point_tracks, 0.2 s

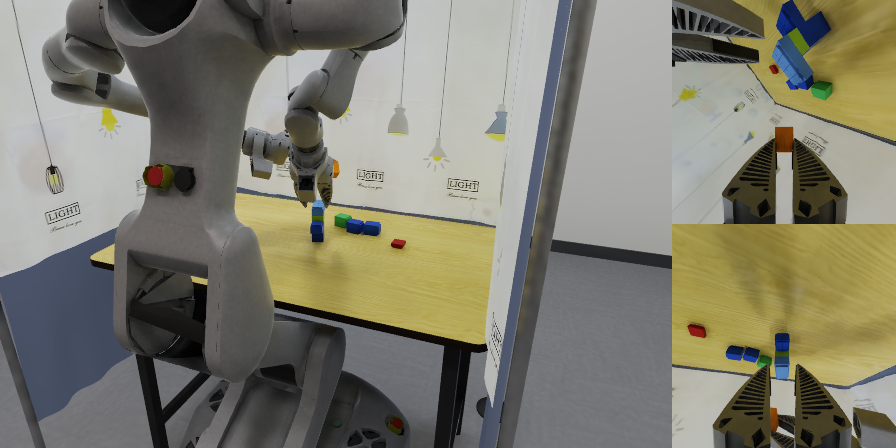R -52 -57 1218, 4 48 87, -100 -3 6, 44. L -25 -168 1331, 94 25 23, -32 39 87, 28. Camera 529, 0 -93 -38
0: (312.1, 175.4, 1.113)
1: (328.2, 202.3, 1.216)
2: (303.5, 201.7, 1.220)
10: (286.2, 152.4, 1.303)
11: (324.6, 168.7, 1.352)
12: (329.6, 160.2, 1.310)

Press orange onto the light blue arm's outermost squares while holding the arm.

0: (312.6, 175.9, 1.113)
1: (328.7, 202.7, 1.216)
2: (303.8, 202.3, 1.219)
10: (282.5, 153.8, 1.297)
11: (323.4, 166.5, 1.328)
12: (324.8, 164.4, 1.309)
